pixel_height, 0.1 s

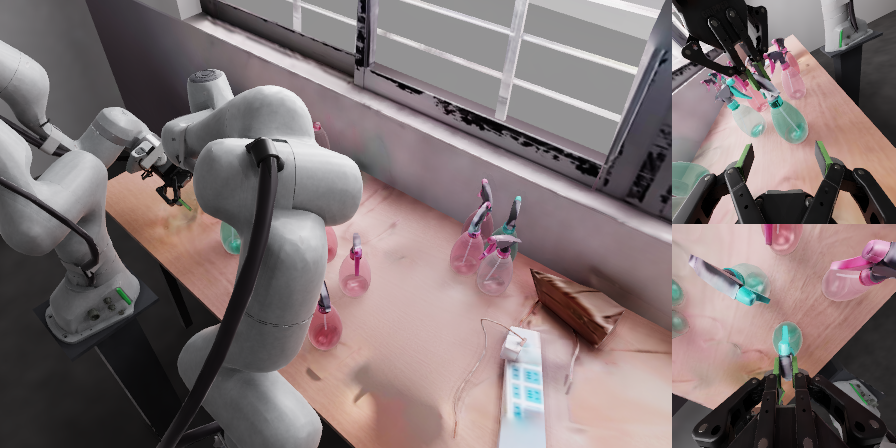R -259 863 895, 1 100 1, -13 1 -99, 18. L -357 923 960, 76 35 -55, -65 38 -66, 88. Camera 1049, 0 73 68, 100 0 0

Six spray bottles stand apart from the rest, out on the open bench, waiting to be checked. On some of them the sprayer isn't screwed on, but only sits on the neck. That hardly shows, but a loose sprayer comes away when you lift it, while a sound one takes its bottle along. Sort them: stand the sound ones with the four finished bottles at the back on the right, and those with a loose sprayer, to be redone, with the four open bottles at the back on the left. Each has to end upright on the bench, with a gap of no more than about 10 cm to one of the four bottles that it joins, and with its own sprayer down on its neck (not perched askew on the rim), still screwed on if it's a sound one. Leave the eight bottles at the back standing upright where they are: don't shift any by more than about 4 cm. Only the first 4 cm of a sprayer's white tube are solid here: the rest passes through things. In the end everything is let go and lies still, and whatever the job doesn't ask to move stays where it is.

R231194202499499502482 L203197126500500500500
